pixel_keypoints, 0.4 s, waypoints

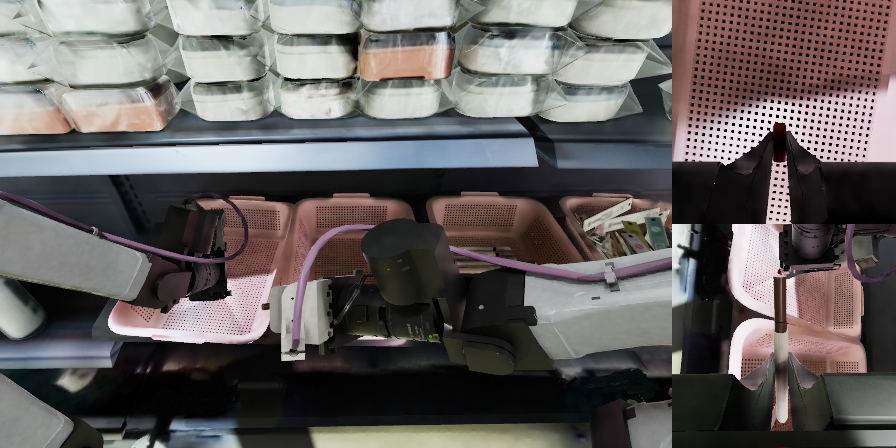R -39 108 468, -85 9 53, -3 -99 12, 10. L -226 121 661, -2 5 100, 100 -4 2, 11. Camera 532, -1 -76 -65

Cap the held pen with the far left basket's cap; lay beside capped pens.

R545642437464626457468604465 L357596469387585474378586474
